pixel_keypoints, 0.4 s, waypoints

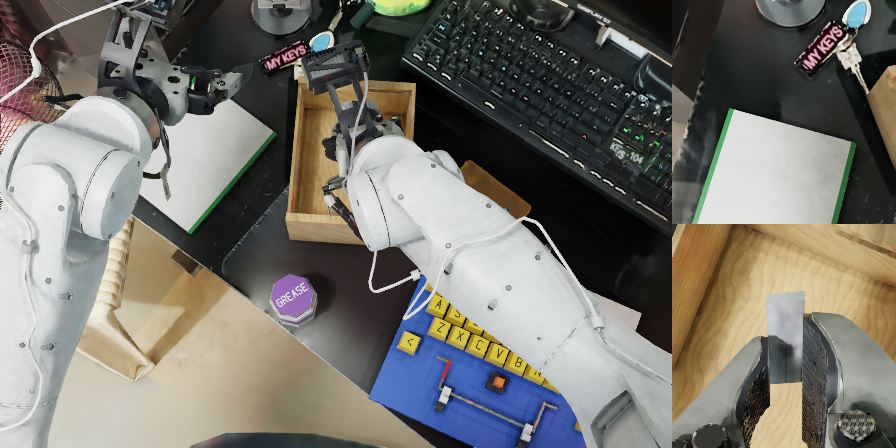R 19 -124 1014, -21 -42 88, 95 -32 7, 11. L -152 -186 885, 29 -61 73, 94 34 -9, 120. Camera 1079, 0 -26 -97

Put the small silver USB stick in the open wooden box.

R531391507501340506516333505
